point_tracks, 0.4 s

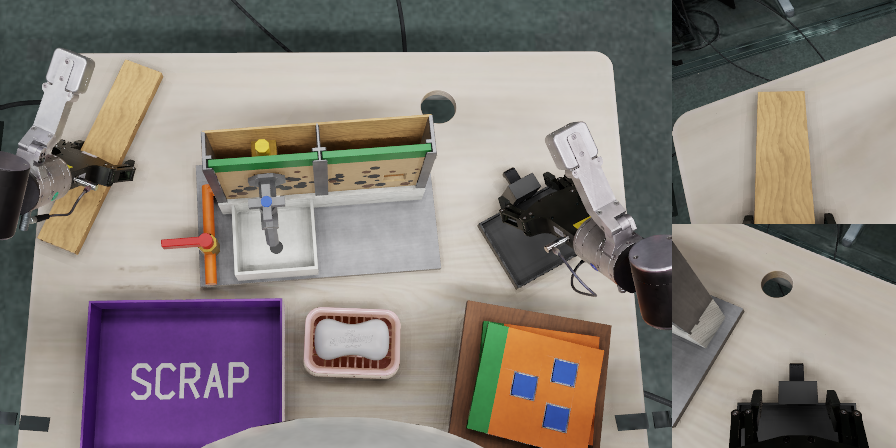R 249 -38 1072, -34 -39 85, 88 -46 13, 61. L -317 -89 1133, 19 -24 95, 93 36 -9, 68. Camera 1092, 0 -25 -97
0: (585.9, 232.0, 0.969)
1: (503.5, 208.8, 1.066)
2: (557.0, 179.9, 1.077)
10: (56.9, 174.2, 1.019)
11: (131.3, 169.5, 1.129)
12: (72.4, 146.5, 1.137)

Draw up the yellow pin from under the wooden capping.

0: (594.1, 210.3, 0.907)
1: (506.6, 200.5, 1.009)
2: (559.7, 161.4, 1.018)
10: (54.9, 172.5, 1.018)
11: (129.6, 167.5, 1.128)
12: (70.2, 144.8, 1.136)
